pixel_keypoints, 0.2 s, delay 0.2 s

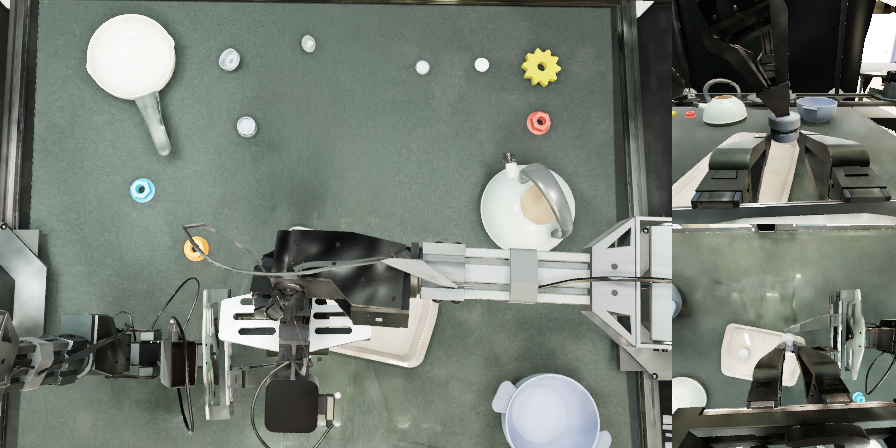R -41 140 714, -3 50 86, -100 -1 -3, 8. L -46 147 748, 100 -1 -5, 0 99 -11, 24. Camera 856, 3 -11 -99

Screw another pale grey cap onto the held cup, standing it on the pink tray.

R461622506474683505456682505 L363684500462706500462662499
